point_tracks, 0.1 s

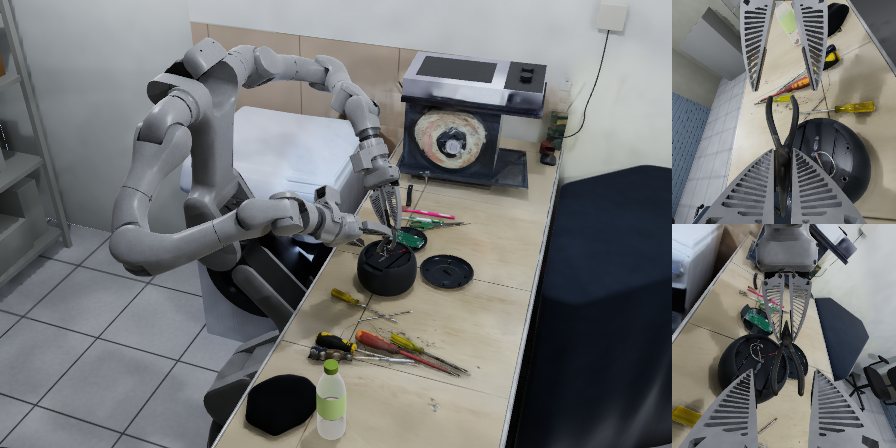R 97 35 1766, 62 18 77, 77 -31 -55, 76. L 150 3 1853, 24 95 -20, -77 31 56, 20. Camera 1230, 0 -83 -56
0: (345.4, 229.5, 1.674)
1: (359.1, 243.3, 1.792)
2: (389.6, 231.8, 1.740)
10: (381.2, 182.8, 1.878)
11: (386.4, 227.4, 1.865)
12: (398.6, 222.7, 1.842)

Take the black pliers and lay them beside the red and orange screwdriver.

0: (351.9, 231.2, 1.691)
1: (365.0, 245.2, 1.810)
2: (395.8, 233.5, 1.755)
10: (381.2, 182.8, 1.878)
11: (389.4, 226.2, 1.859)
12: (395.5, 223.9, 1.848)
